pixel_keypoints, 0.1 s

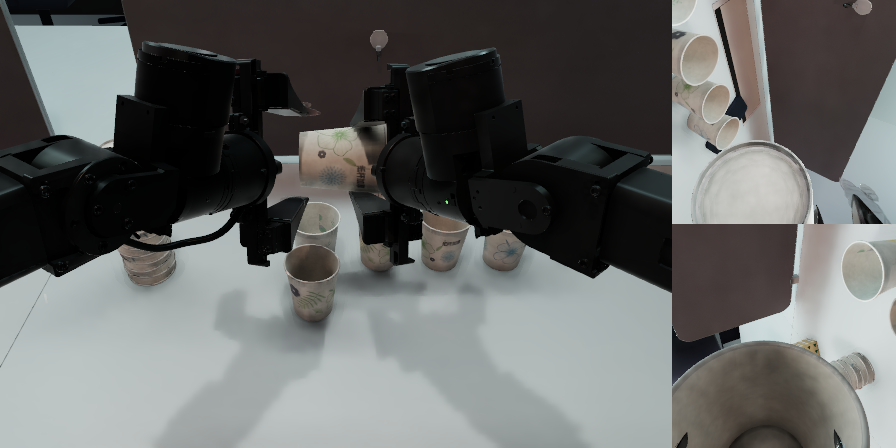R 21 -63 548, -42 -20 88, 2 97 23, 66. L -36 -64 535, 44 -20 88, 0 -97 -23, 81. Camera 583, 0 -76 -65

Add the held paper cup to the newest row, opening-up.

R599436539523356527539463535 L329421497421316494413480503
